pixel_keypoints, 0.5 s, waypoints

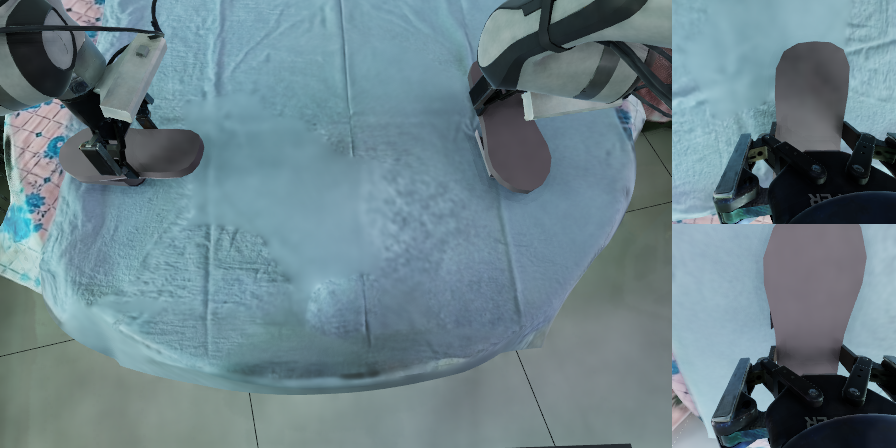R 288 -202 822, -7 27 96, -97 18 -12, 87. L -312 -113 772, 18 48 86, -16 87 -46, 88. Camera 706, 2 -44 -90

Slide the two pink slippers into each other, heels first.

R696267503681322499647330506 L266320498304421512316373485
